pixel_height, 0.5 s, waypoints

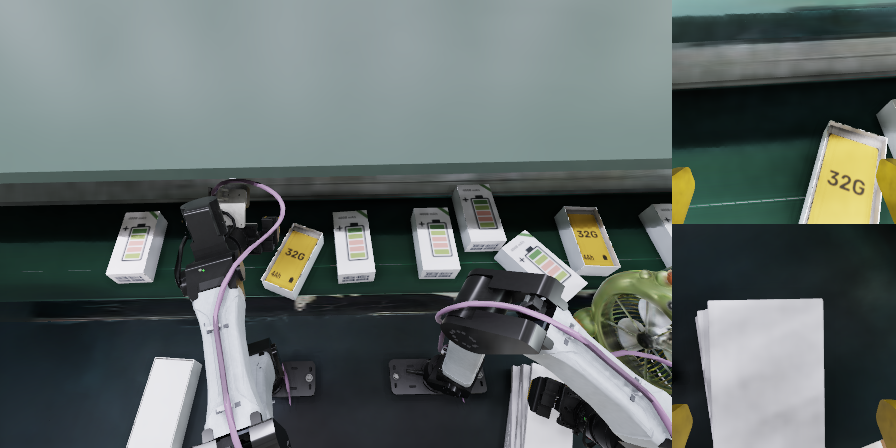R 410 722 77, 18 92 36, 93 -4 -37, 94. L -197 631 408, 3 59 81, 100 -2 -2, 94. Camera 849, -1 84 54, 100 1 0

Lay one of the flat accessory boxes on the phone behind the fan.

R565401125503500504500
